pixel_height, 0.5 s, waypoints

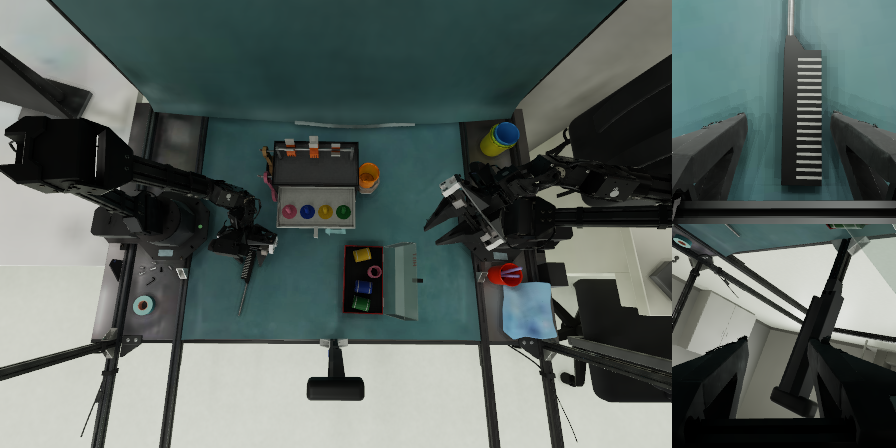R 206 516 90, -69 59 -41, 68 36 -64, 34. L -233 762 56, -9 75 -66, -99 2 16, 50. Camera 783, 1 98 21, 100 -1 0

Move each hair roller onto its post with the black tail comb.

R435234267500500500500 L249262015500502503499
